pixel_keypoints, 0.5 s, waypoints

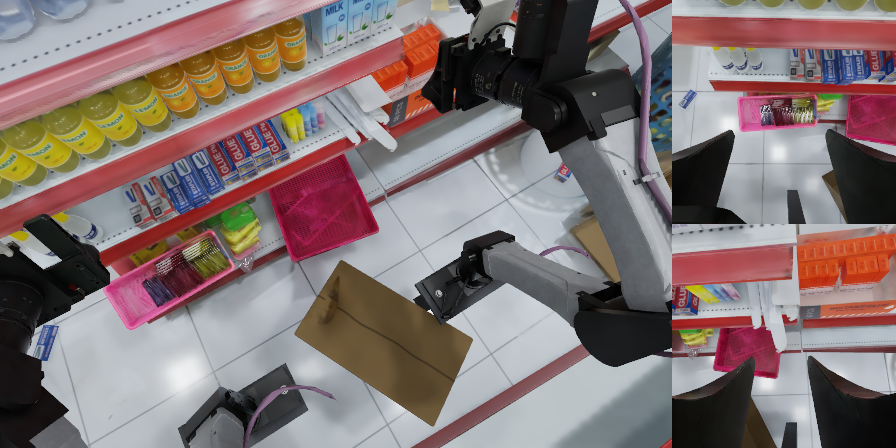R 171 -232 562, -44 -53 73, 88 -41 23, 50. L -356 55 428, -43 -50 75, 86 -47 18, 87. Camera 1154, 0 -34 -94

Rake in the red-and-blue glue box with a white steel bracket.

R587392677546331626571348650
